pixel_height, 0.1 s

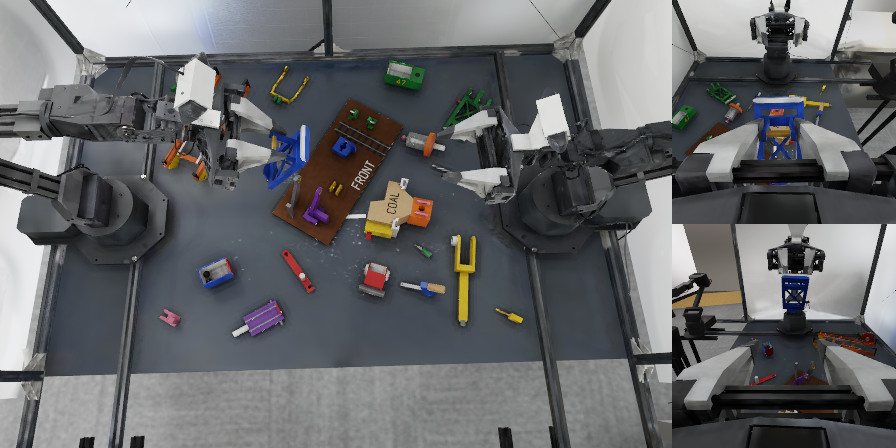R 163 648 314, -100 -6 -6, -6 0 100, 62. L -96 609 317, 93 37 -1, 1 -4 -100, 34. Camera 968, -1 95 30, 100 1 0

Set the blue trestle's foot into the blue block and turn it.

R446157320500500500500 L277144364500500499466
